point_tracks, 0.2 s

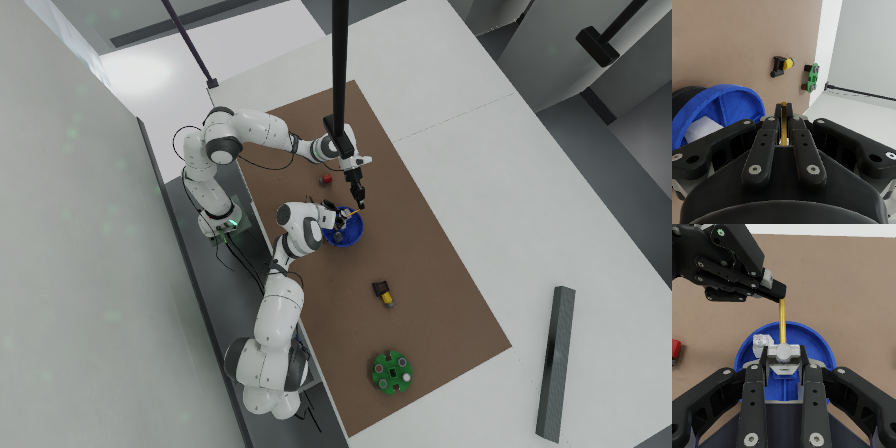R 25 -35 1275, 57 -2 82, 44 85 -28, 31. L 108 -76 1325, 26 95 19, 23 13 -97, 7. Camera 1453, 0 -31 -95
0: (324.5, 215.4, 1.177)
1: (339.2, 210.2, 1.283)
2: (344.8, 220.7, 1.268)
10: (354.3, 178.9, 1.303)
11: (362.3, 206.5, 1.312)
12: (360.3, 206.0, 1.339)

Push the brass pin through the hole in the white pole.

0: (324.5, 215.5, 1.179)
1: (340.8, 213.3, 1.280)
2: (343.0, 217.4, 1.275)
10: (353.9, 179.1, 1.302)
11: (361.9, 206.7, 1.313)
12: (360.4, 206.4, 1.333)
